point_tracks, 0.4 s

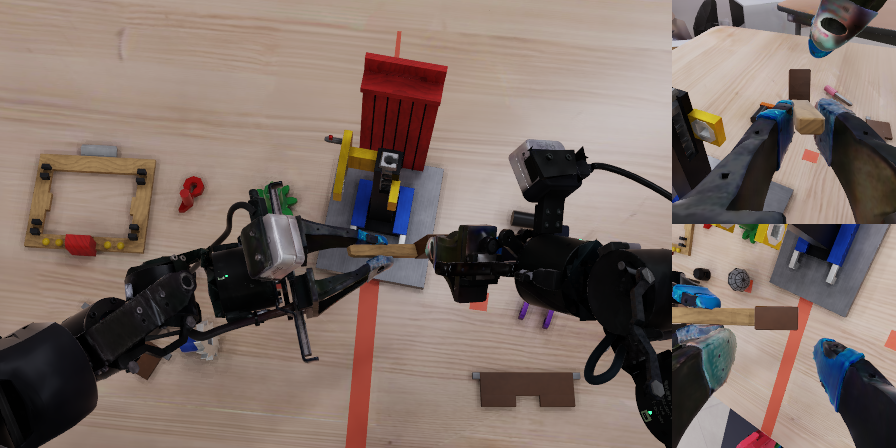R 106 23 773, -54 -11 84, 84 0 54, 43. L 41 25 789, 98 -20 9, 22 92 -34, 11. Camera 909, 0 -33 -94
0: (561.2, 271.9, 0.673)
1: (429.6, 250.4, 0.756)
2: (485.3, 249.3, 0.790)
10: (248.9, 280.2, 0.778)
11: (386.2, 268.6, 0.783)
12: (378.0, 236.5, 0.794)

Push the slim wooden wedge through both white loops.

0: (547.4, 266.8, 0.683)
1: (419.6, 245.3, 0.767)
2: (475.4, 244.8, 0.800)
10: (248.9, 280.0, 0.777)
11: (384.9, 263.0, 0.785)
12: (379.6, 242.0, 0.792)
